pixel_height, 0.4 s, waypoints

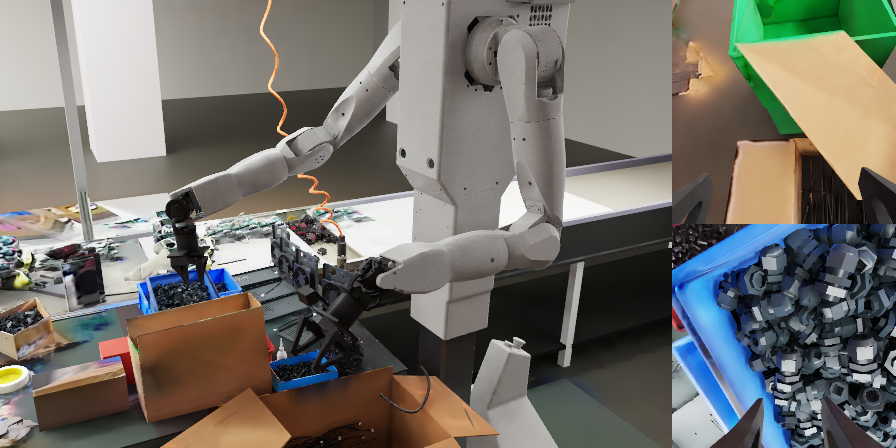R -387 763 1626, 13 99 -9, -99 13 4, 35. L -57 683 1109, -64 61 -47, -48 15 86, 89. Base. Head -20 60. Camera 958, 0 34 94, 100 0 0

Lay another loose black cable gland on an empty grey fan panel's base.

R195284188500500501501 L307358275500500500499
